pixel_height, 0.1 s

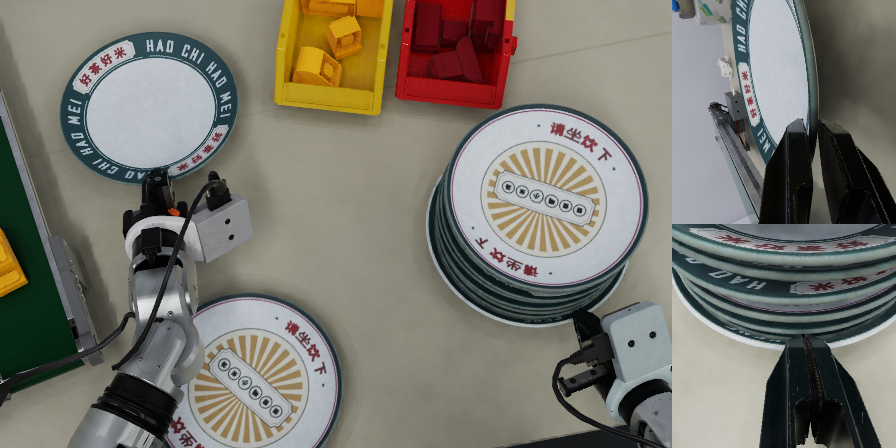R 235 864 234, -33 47 82, 93 0 37, 0. L -180 866 380, -15 47 87, 9 88 -46, 8. Camera 914, 0 93 36, 100 0 0

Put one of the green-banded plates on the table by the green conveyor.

R580322047498500501501 L162188029500501501492
